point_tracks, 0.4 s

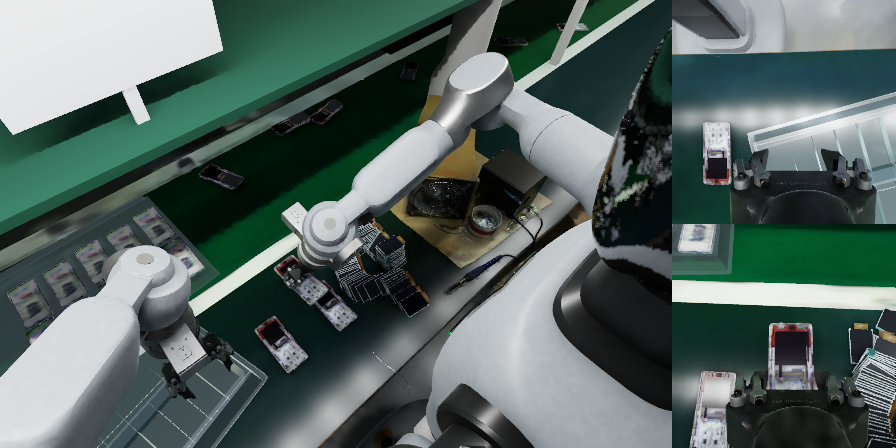R -82 124 941, -24 38 89, 72 -55 43, 57. L -218 278 715, 6 67 74, -76 52 -40, 67. Camera 901, 0 -62 -79
0: (309.9, 262.0, 0.834)
1: (287.7, 288.0, 0.925)
2: (313.1, 267.8, 0.957)
10: (189.1, 353.2, 0.626)
11: (189.1, 399.8, 0.698)
12: (232.8, 366.3, 0.733)

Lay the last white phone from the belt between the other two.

0: (313.1, 287.8, 0.811)
1: (291.6, 310.7, 0.903)
2: (314.2, 292.1, 0.932)
10: (189.1, 353.0, 0.626)
11: (189.1, 399.7, 0.698)
12: (232.8, 366.2, 0.733)
